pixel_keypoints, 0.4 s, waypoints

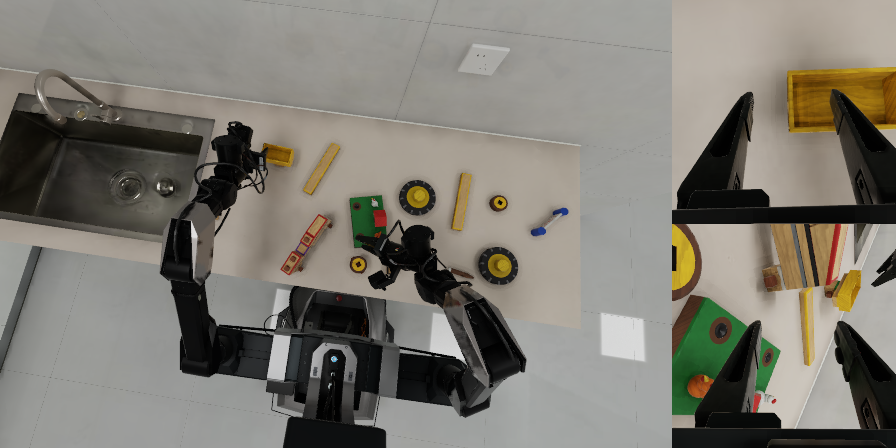R 77 51 831, -79 -24 56, -39 -51 -77, 47. L -236 -223 893, 18 -61 77, 97 23 -5, 47. Camera 950, -1 -19 -98

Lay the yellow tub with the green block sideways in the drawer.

R567547500531536504523518496 L413414564435391558421386557
